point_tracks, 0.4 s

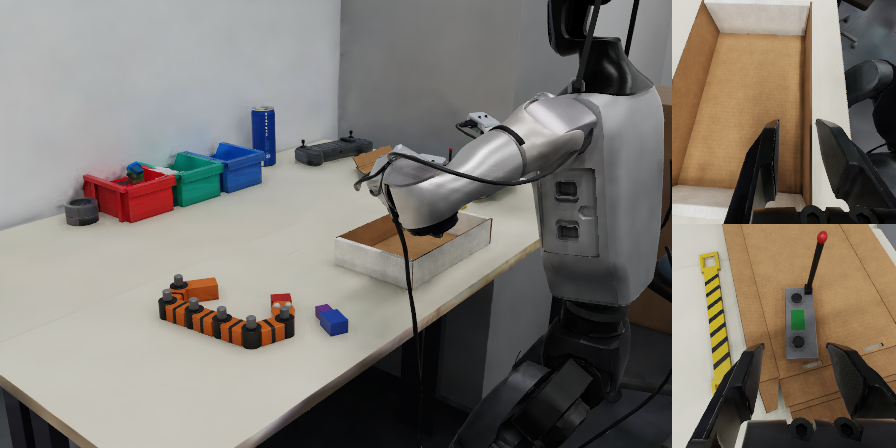R 291 -115 1499, -44 44 78, 80 -20 56, 54. L 150 11 1117, 45 41 79, 80 21 -56, 30. Camera 478, 0 -94 -35
0: (507.1, 140.7, 1.405)
1: (459.7, 173.3, 1.479)
2: (483.4, 167.9, 1.520)
10: (401.7, 197.3, 1.021)
11: (443.5, 234.0, 1.103)
12: (416.4, 227.2, 1.131)

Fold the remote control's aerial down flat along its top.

0: (508.4, 139.6, 1.408)
1: (461.0, 172.1, 1.482)
2: (485.5, 166.5, 1.524)
10: (384.3, 178.7, 1.025)
11: (417.9, 209.6, 1.122)
12: (388.4, 205.4, 1.141)
